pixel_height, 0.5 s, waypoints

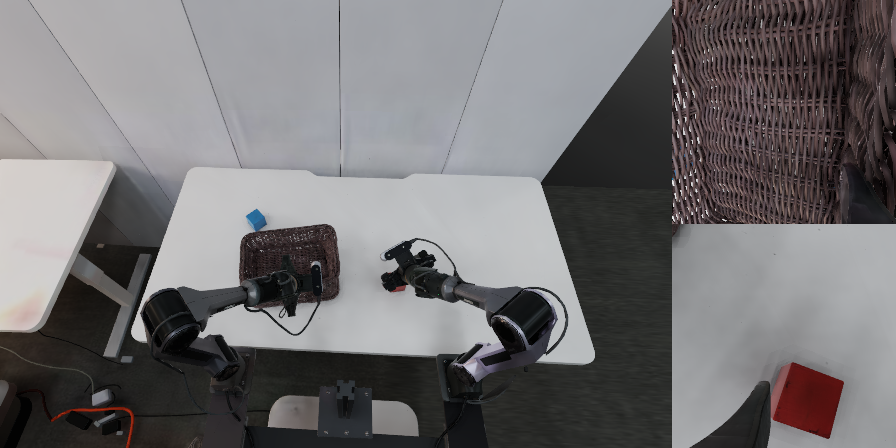R 183 982 463, -10 83 55, 87 -20 45, 98. L -140 972 406, -1 91 40, 11 40 -91, 14. Camera 1105, -1 85 53, 100 1 0

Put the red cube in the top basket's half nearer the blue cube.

R402268123500500500501 L292287125498501503526
